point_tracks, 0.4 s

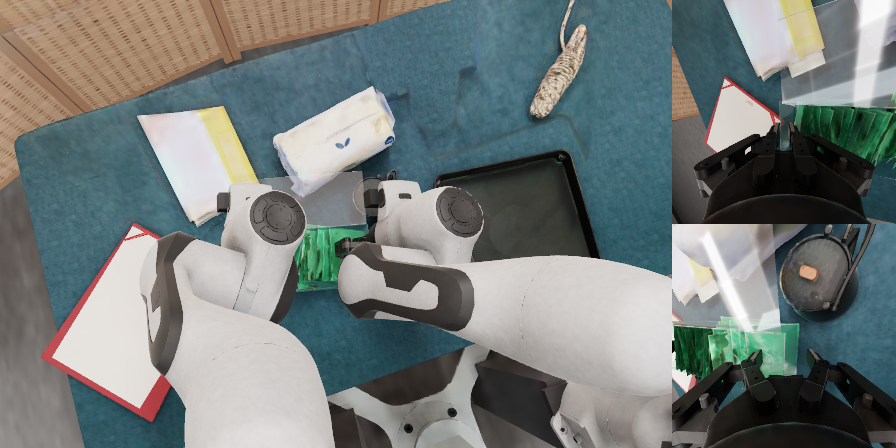R 48 53 980, -34 21 92, 94 0 34, 68. L -179 61 933, -34 21 92, 94 1 34, 14. Camera 1022, 0 -20 -98
0: (390.2, 241.0, 0.870)
1: (339.8, 253.2, 0.965)
2: (383.9, 252.1, 0.995)
10: (246.4, 247.4, 0.823)
11: (243.6, 258.9, 0.939)
12: (223.9, 259.2, 0.927)

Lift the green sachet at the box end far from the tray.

0: (406.6, 235.4, 0.829)
1: (352.9, 248.6, 0.924)
2: (397.2, 247.7, 0.954)
10: (247.9, 245.7, 0.812)
11: (244.6, 257.5, 0.928)
12: (225.4, 257.8, 0.917)
